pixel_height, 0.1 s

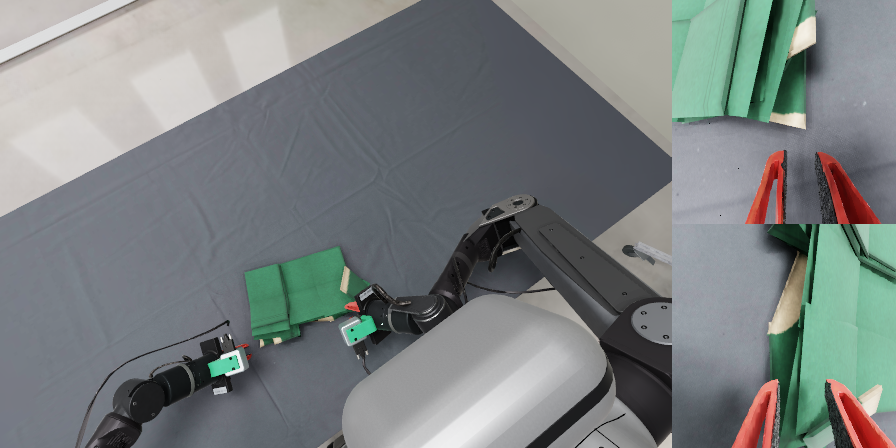R 37 855 97, -61 78 14, -36 -43 83, 24. L -203 885 14, 56 76 34, 32 18 -93, 16. Camera 926, 0 94 33, 100 0 0

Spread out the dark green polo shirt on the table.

R353312071500500500499 L244352042500501499501
